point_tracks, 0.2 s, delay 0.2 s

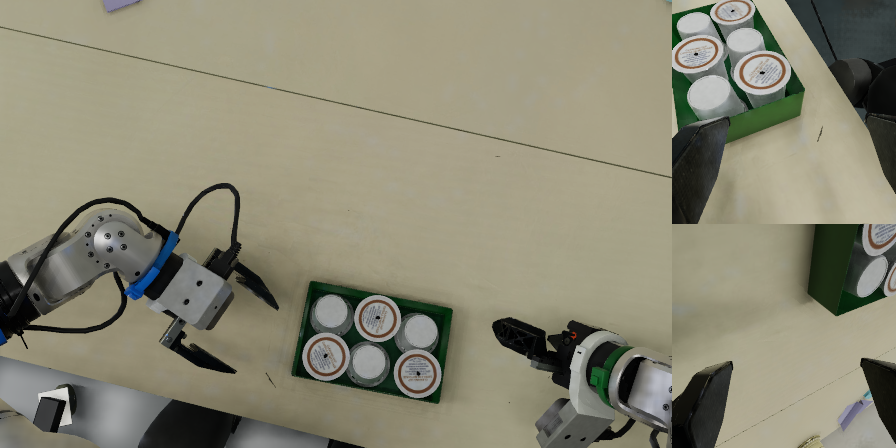R 199 114 750, -44 -15 89, -85 -24 -46, 75. L -90 114 751, 72 58 39, -54 81 -21, 74. Camera 846, 0 -24 -97
0: (621.1, 373.5, 0.643)
1: (562.2, 342.5, 0.771)
2: (494.8, 326.5, 0.728)
10: (153.5, 269.5, 0.705)
11: (222.0, 373.2, 0.742)
12: (273.9, 296.4, 0.761)

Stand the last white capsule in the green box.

0: (622.1, 371.2, 0.641)
1: (562.6, 338.5, 0.769)
2: (495.4, 322.7, 0.725)
10: (153.6, 269.7, 0.705)
11: (221.9, 373.8, 0.741)
12: (274.3, 296.1, 0.761)
